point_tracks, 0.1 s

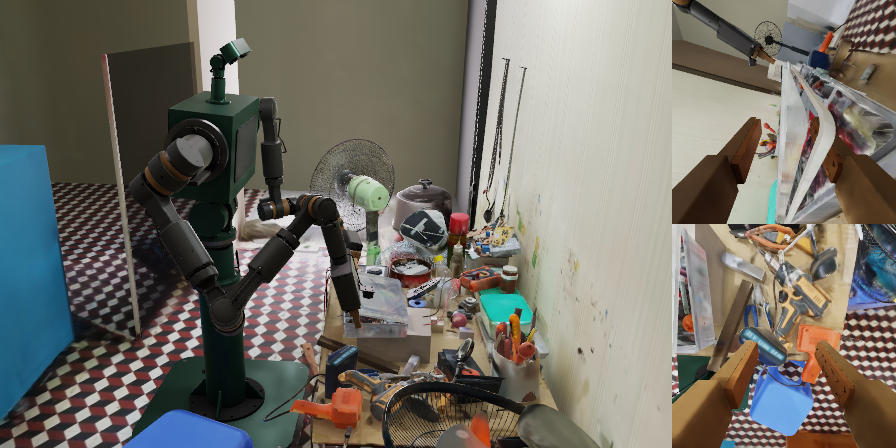R 48 219 1507, 26 91 33, 2 34 -94, 39. L 50 141 1853, 15 39 -91, -28 90 33, 34. Camera 939, 0 -94 -34
0: (343.6, 272.6, 1.467)
1: (356.1, 312.0, 1.534)
2: (357.4, 324.1, 1.479)
10: (346.5, 255.2, 1.963)
11: (350.6, 281.3, 1.862)
12: (356.2, 264.9, 1.844)

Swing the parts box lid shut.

0: (343.6, 272.6, 1.467)
1: (356.1, 312.1, 1.534)
2: (357.3, 324.2, 1.478)
10: (345.3, 258.3, 1.966)
11: (349.9, 284.8, 1.867)
12: (354.5, 268.2, 1.848)
